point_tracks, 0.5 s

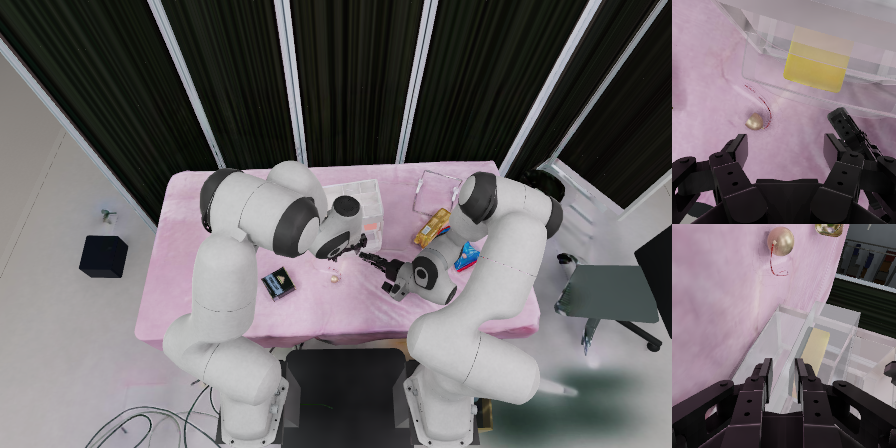R 105 117 1411, -75 -31 59, -45 -42 -79, 19. L 32 102 1327, 1 45 89, 93 -33 16, 66. Camera 1350, -3 -51 -86
0: (394.2, 270.1, 1.341)
1: (367.9, 259.3, 1.427)
2: (363.6, 255.4, 1.396)
10: (346.0, 239.6, 1.220)
11: (357.6, 250.4, 1.334)
12: (333.6, 259.2, 1.321)

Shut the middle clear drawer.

0: (391.3, 258.7, 1.365)
1: (364.6, 247.9, 1.444)
2: (362.4, 245.7, 1.428)
10: (341.7, 244.6, 1.237)
11: (350.3, 253.6, 1.353)
12: (333.2, 266.6, 1.332)
